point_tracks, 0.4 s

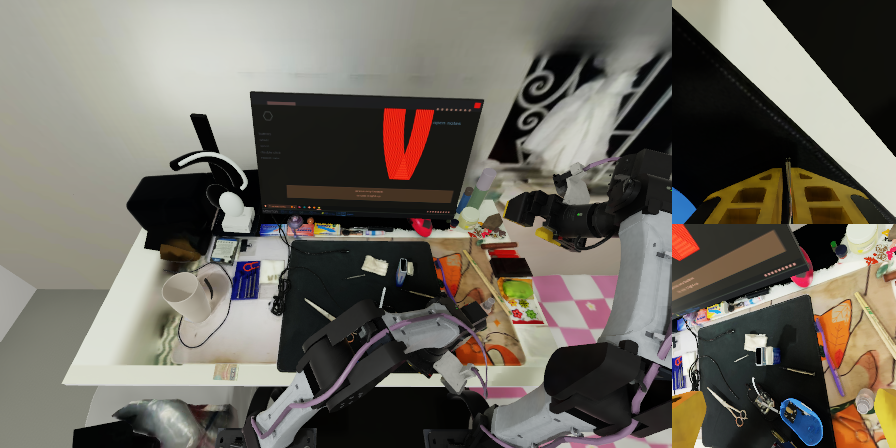R 382 -1 629, -32 3 95, 88 39 28, 90. L 203 333 756, -2 64 76, -66 56 -49, 4. Camera 812, 1 -64 -77
0: (590.6, 220.9, 0.515)
1: (505.8, 212.6, 0.613)
2: (544.4, 233.7, 0.645)
10: (432.7, 344.0, 0.665)
11: (417.1, 365.2, 0.750)
12: (422.4, 357.4, 0.762)

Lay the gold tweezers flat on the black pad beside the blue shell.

0: (590.5, 220.9, 0.515)
1: (506.0, 212.7, 0.614)
2: (544.2, 233.6, 0.645)
10: (433.6, 344.0, 0.669)
11: (418.7, 364.0, 0.756)
12: (423.2, 357.8, 0.766)
